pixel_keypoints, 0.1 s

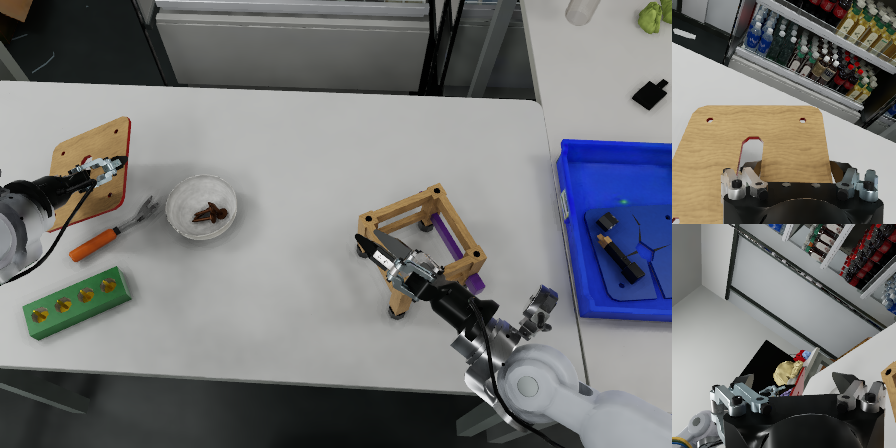R 44 15 741, -76 -61 23, 33 -6 94, 88. L -379 -96 907, 23 -39 89, 90 -26 -35, 76. Camera 896, 0 -45 -89

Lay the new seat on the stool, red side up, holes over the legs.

R592597508511514502532510509 L225449470293401472269417464
